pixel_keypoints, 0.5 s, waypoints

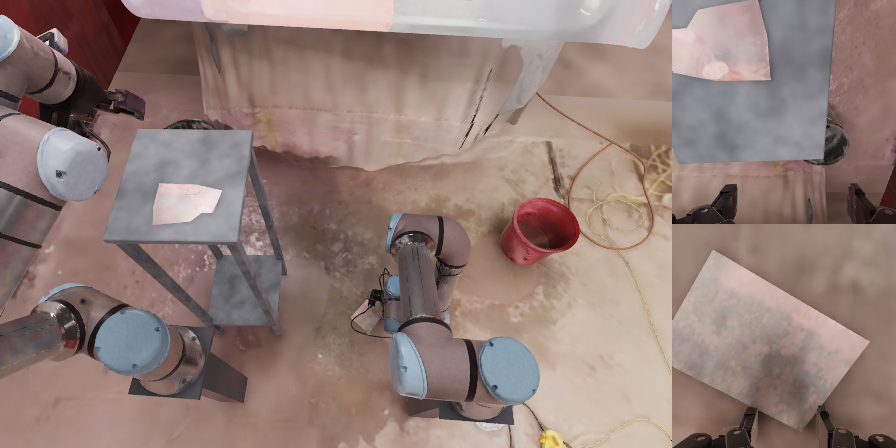R 208 359 1663, -1 48 88, 23 -86 47, 49. L -414 -210 759, 1 1 100, -100 -6 1, 88. Camera 1645, 1 -47 -88

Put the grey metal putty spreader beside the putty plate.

R538615498534641499537617499
